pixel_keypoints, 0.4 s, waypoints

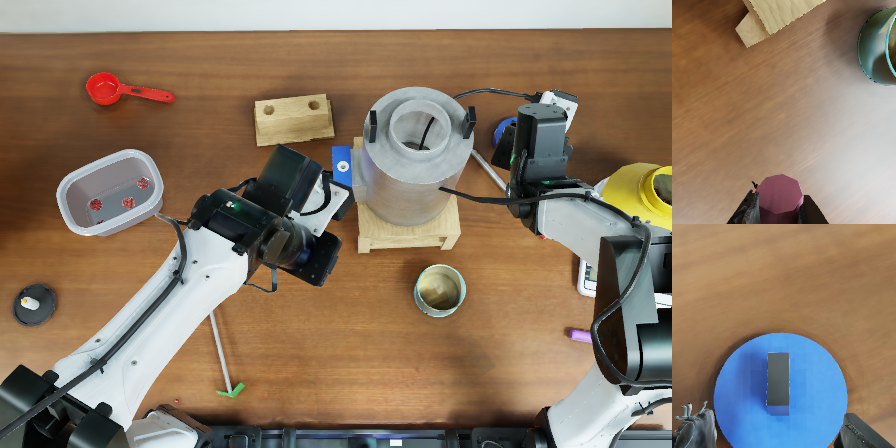R 312 -143 907, 27 -48 83, 94 34 -11, 37. L -15 49 777, 40 22 89, 83 33 -45, 15. Camera 898, -1 -35 -94

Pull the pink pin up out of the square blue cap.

R693412500673360501711378500 L459589577471641572459632557
